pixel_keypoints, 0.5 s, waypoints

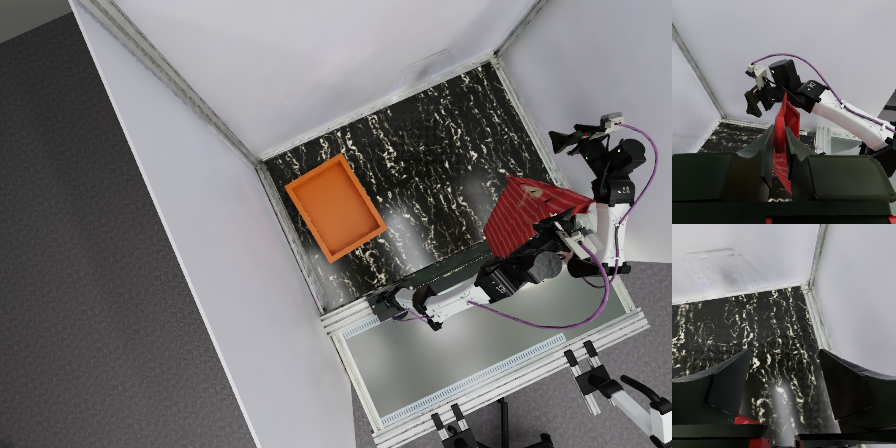R 737 -301 1010, -27 -89 37, 96 -28 4, 84. L 577 -23 774, 77 -63 -6, 63 78 2, 12. Camera 1354, -1 -7 -100

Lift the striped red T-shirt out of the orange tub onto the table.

R749406500713367500743354500 L694532502735491503730481503
